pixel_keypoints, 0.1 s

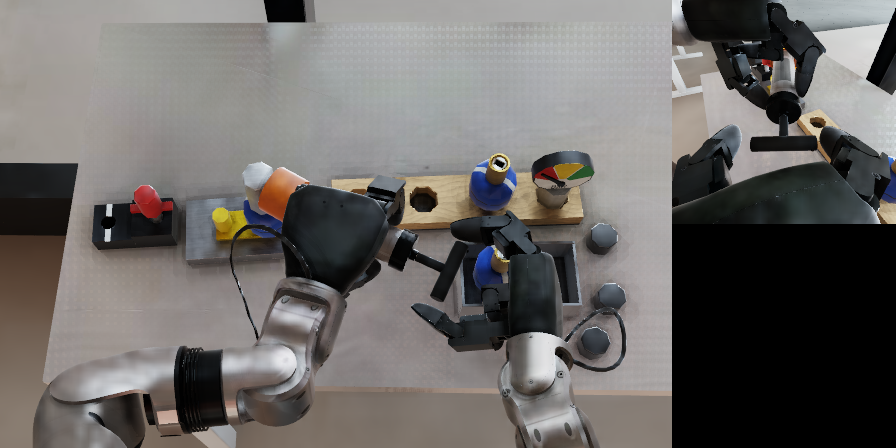R 99 40 784, -84 -27 47, 44 -84 31, 72, tips -16 38 130, -18 122 127, -47 42 59. L 41 14 795, 37 7 93, 40 -91 -9, 34, tips 8 62 125, 9 104 132, 45 42 56. Camera 865, -3 -39 -92

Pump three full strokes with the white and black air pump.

R734626501587634500629499503t500500500i500499500m500500500 L494511499549494501534544499t500500500m500500500
